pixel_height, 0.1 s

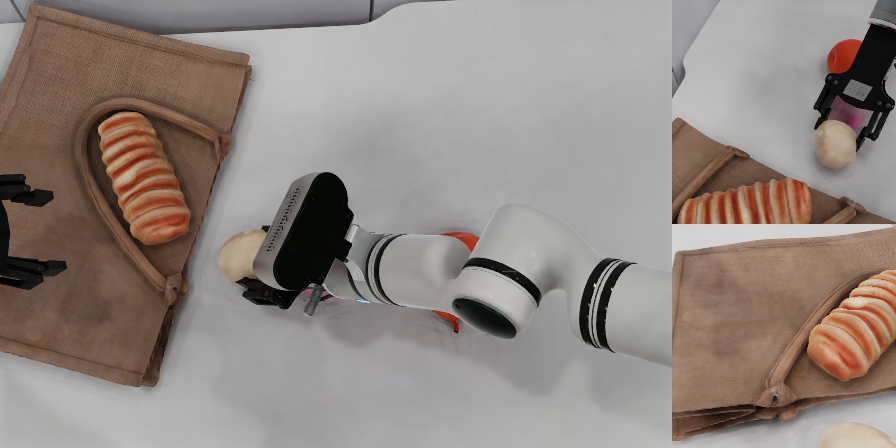R -71 878 244, -58 77 26, 40 -1 92, 50. L -254 757 234, 62 77 16, 26 0 -97, 59. Camera 932, 0 95 30, 100 0 0

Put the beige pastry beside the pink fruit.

R257273039500499500459 L039232174500500500501
